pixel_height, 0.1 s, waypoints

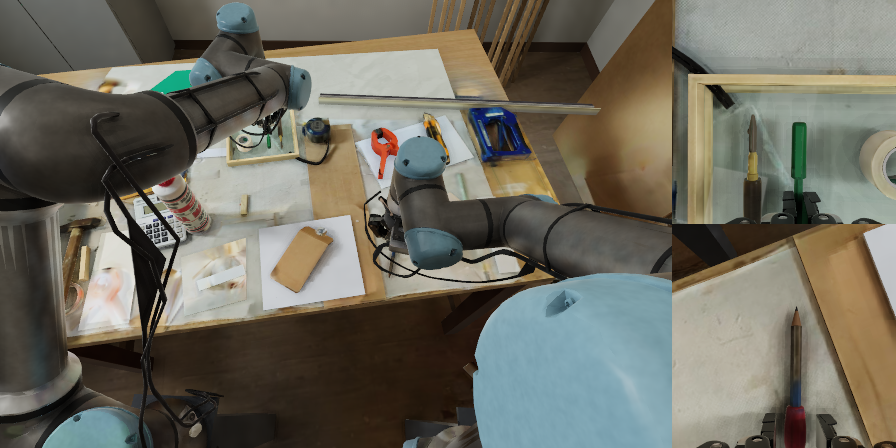R 122 747 342, 0 100 0, -97 0 23, 30. L -199 738 676, 0 100 0, -99 0 -15, 8. Camera 766, -2 89 46, 100 2 0

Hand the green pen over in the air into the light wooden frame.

R396242019500500500501 L268129027499501500492
